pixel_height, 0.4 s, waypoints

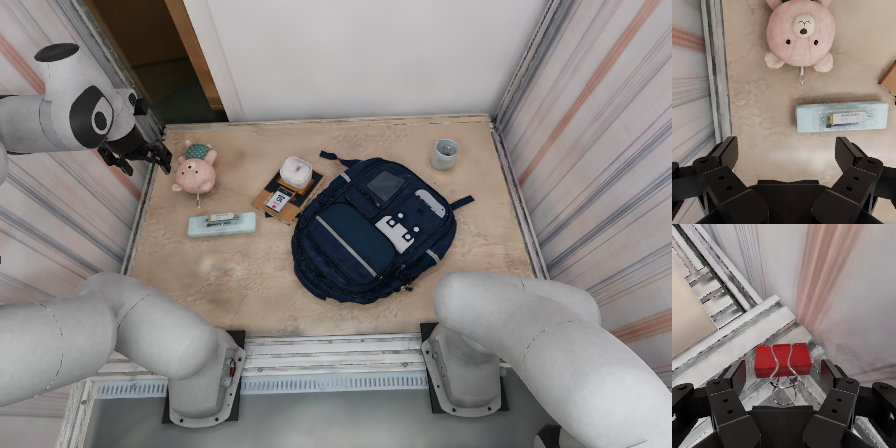R 537 923 135, 32 84 43, 81 -1 -58, 66. L -475 716 549, 0 100 0, 100 0 3, 85. Camera 951, -2 88 48, 100 2 0

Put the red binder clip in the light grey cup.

R573361024500497500501 L149171235500500500501
